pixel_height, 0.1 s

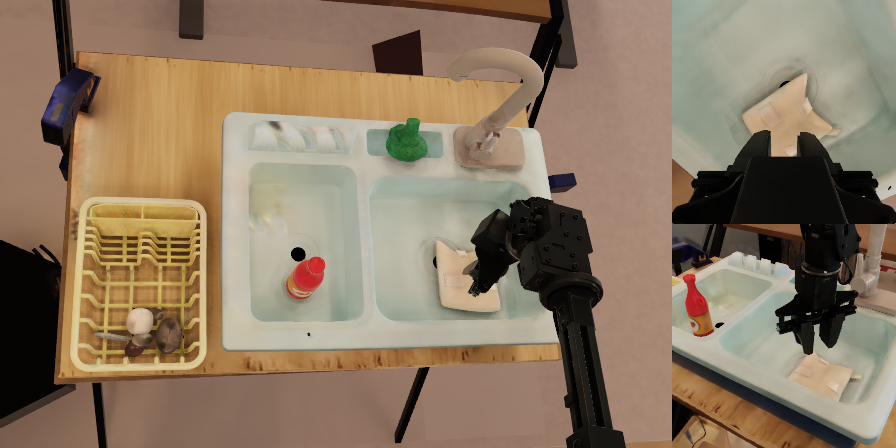R 322 682 174, 0 100 0, 53 0 84, 20. Camera 780, 21 93 29, 98 -22 0

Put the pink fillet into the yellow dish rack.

R483266088500501501499
